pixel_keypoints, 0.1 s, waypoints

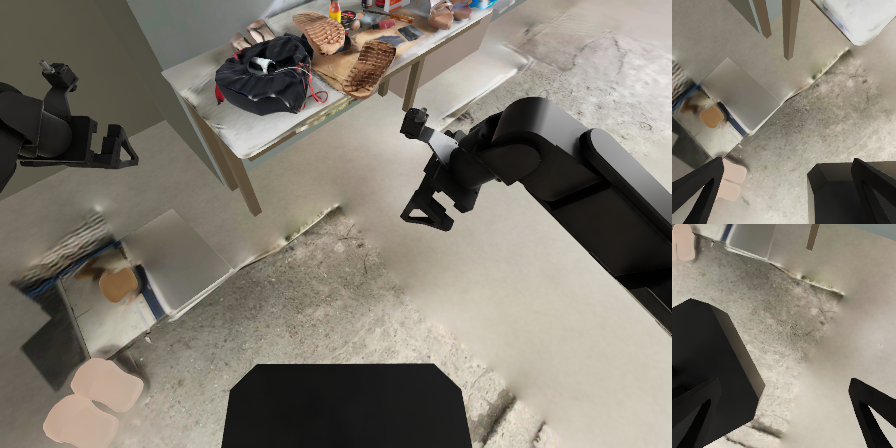R 132 -50 469, -41 26 88, 47 -76 44, 100. L -393 -111 504, 2 10 99, 100 3 -2, 99. Base. Camera 558, 0 -51 -86

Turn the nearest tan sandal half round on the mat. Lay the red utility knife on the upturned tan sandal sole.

R648402500570495502595417498 L196358501303404500236402501 B509496502
